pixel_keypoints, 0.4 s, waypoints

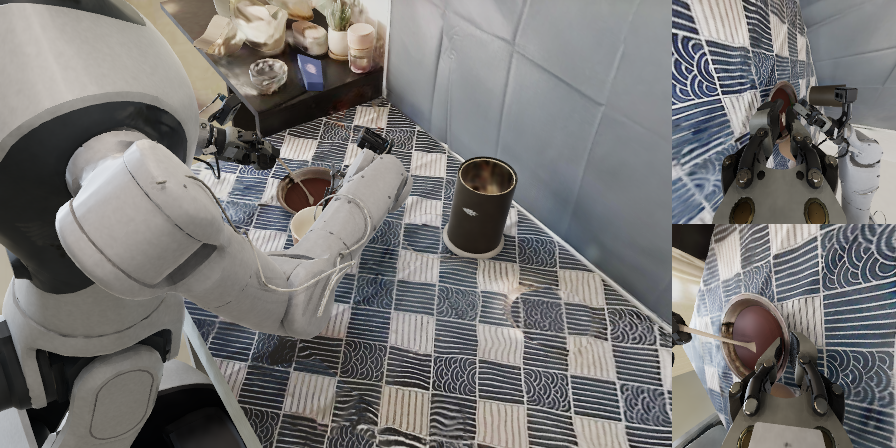R 23 -54 1325, -20 6 98, 87 47 15, 10. L -128 -144 1332, 87 16 47, 49 -47 -74, 2. Camera 938, 0 -71 -71

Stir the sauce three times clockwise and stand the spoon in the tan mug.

R525451500507458501515464499 L376351471431380483426383480
